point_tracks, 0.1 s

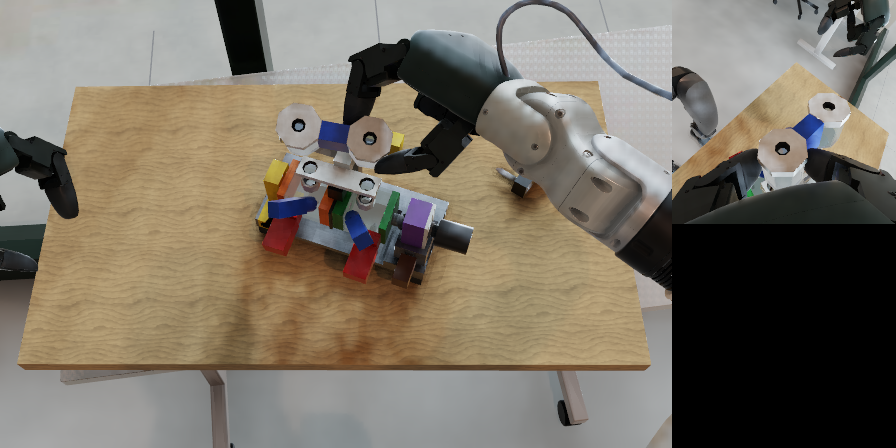R 26 -65 595, -70 53 48, -55 -83 11, 30, tips -26 59 124, -25 97 121, -53 37 50. L -239 8 629, 60 64 48, 37 -76 53, 48, tips 21 51 121, 23 107 118, 49 35 46. Camera 803, -3 -46 -89
0: (489.8, 44.1, 0.537)
1: (387.1, 168.0, 0.592)
2: (351.8, 116.5, 0.598)
3: (-0.026, 0.059, 0.124)
4: (-0.025, 0.097, 0.121)
5: (-0.053, 0.037, 0.050)
10: (-74.0, 134.9, 0.571)
11: (72.8, 204.1, 0.647)
12: (26.3, 265.9, 0.611)
13: (0.021, 0.051, 0.121)
14: (0.023, 0.107, 0.118)
15: (0.049, 0.035, 0.046)

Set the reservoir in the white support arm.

0: (488.3, 35.9, 0.554)
1: (371.6, 143.0, 0.598)
2: (359.6, 123.0, 0.604)
3: (-0.027, 0.058, 0.124)
4: (-0.025, 0.097, 0.122)
10: (-73.9, 134.8, 0.571)
11: (75.0, 201.3, 0.649)
12: (24.3, 268.8, 0.609)
13: (0.021, 0.052, 0.121)
